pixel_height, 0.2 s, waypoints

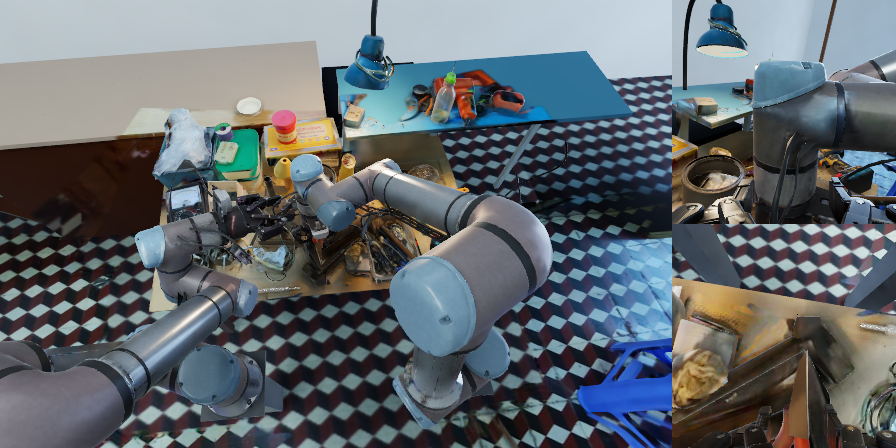R -61 927 475, 4 99 -14, -96 1 -27, 45. L -130 706 458, 80 32 51, 58 -17 -80, 64. Camera 1006, -1 86 50, 100 1 0

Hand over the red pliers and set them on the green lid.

R318244074500499500501 L285208300
